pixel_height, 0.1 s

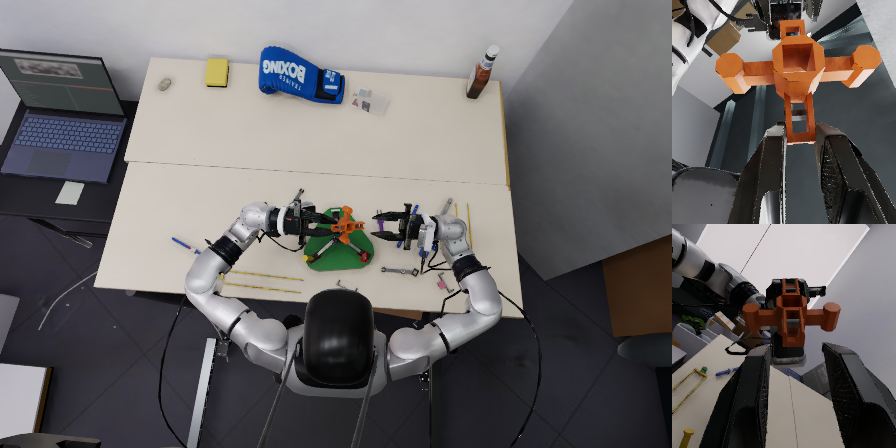R 98 767 267, -97 -22 -6, 9 -59 80, 29. L 3 739 255, 95 -22 -21, 3 -60 80, 15. Camera 1079, 1 94 33, 100 -1 0

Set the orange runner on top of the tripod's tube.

R377226311500500500501 L333226343501500500485
